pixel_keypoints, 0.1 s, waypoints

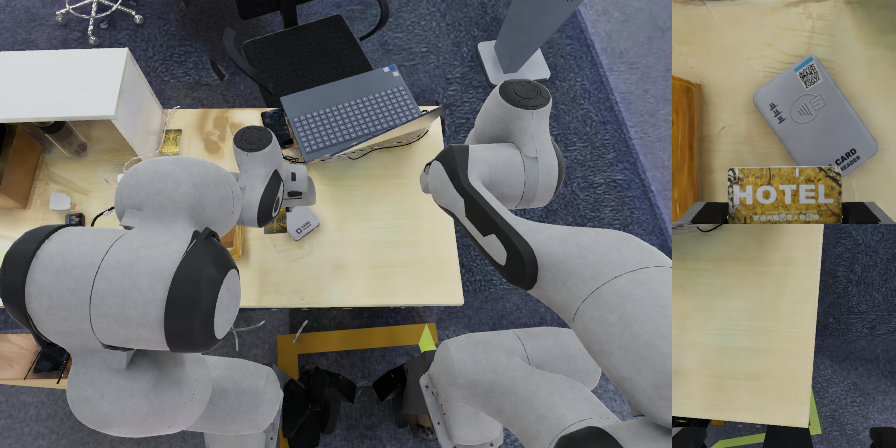R 257 -63 851, -1 41 91, 100 -8 4, 78. L -145 -37 1023, 1 41 91, 100 -5 2, 53. Camera 1057, 0 -40 -92

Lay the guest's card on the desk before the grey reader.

L449486514469517513442518514
